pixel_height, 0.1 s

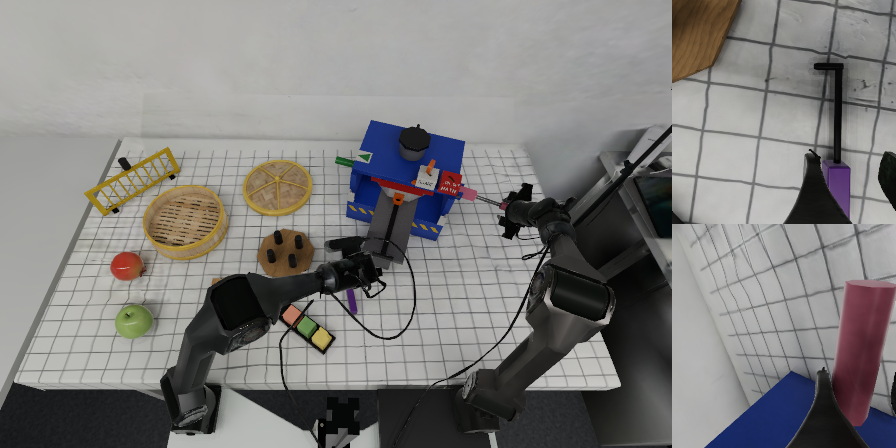R 472 777 562, 5 77 64, -29 62 -73, 38. L 51 849 390, -7 94 33, 99 1 17, 39. Camera 910, 2 84 55, 100 -2 0

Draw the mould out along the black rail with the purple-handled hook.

R512210137502504498502 L348279034500501499501
